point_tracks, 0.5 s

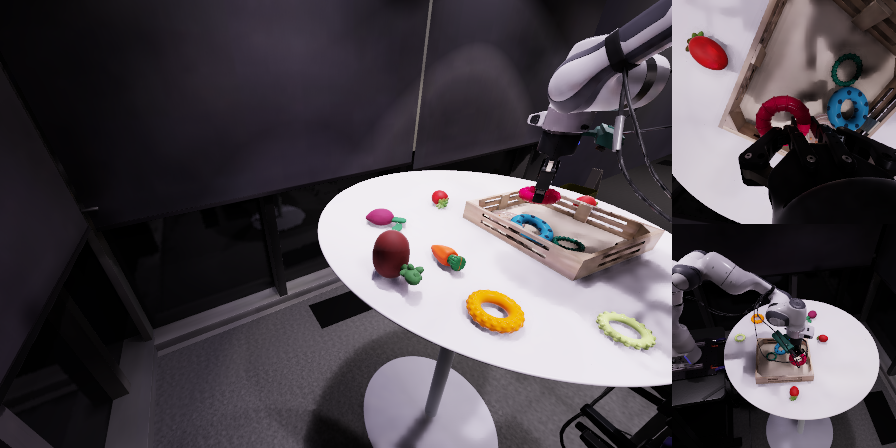R 534 -73 712, 2 88 47, -63 38 -68, 29. Camera 378, -3 -87 -49
0: (555.5, 150.3, 0.655)
1: (539.8, 193.6, 0.729)
2: (537.7, 199.2, 0.695)

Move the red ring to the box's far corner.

0: (555.0, 168.8, 0.681)
1: (539.7, 210.2, 0.746)
2: (537.6, 212.6, 0.734)
